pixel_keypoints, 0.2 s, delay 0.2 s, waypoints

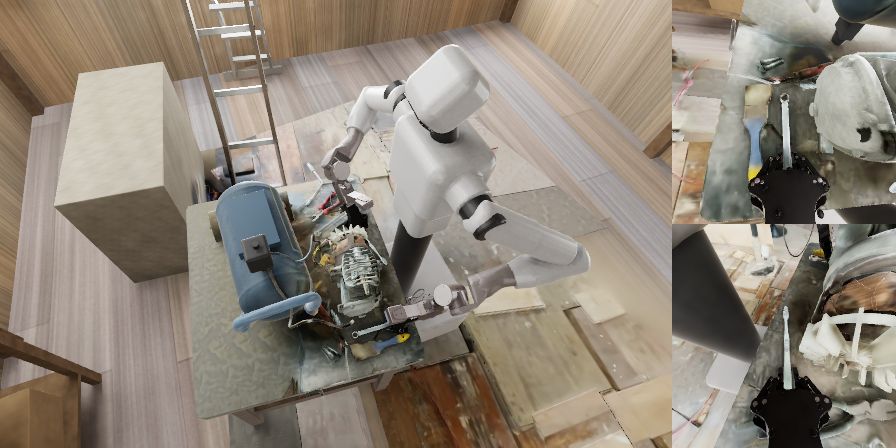R 97 39 1422, 38 87 31, -83 47 -32, 16. L 164 327 1228, -62 46 63, -27 -89 37, 13. Camera 1221, 0 -55 -84

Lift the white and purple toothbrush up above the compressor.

R514473501528514500524518504 L578633500548640501553661498
